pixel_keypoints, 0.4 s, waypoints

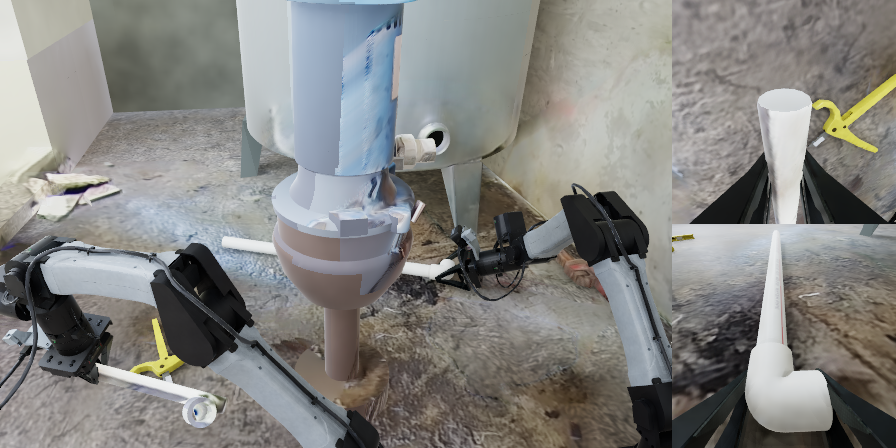R 256 114 1259, -87 22 44, 29 -49 82, 55. L -398 243 870, 4 73 68, 22 -67 71, 25. Camera 748, 0 -87 -50

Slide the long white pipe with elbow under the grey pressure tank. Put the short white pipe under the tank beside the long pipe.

R648544469600550516608543485 L251633549287644563286660592
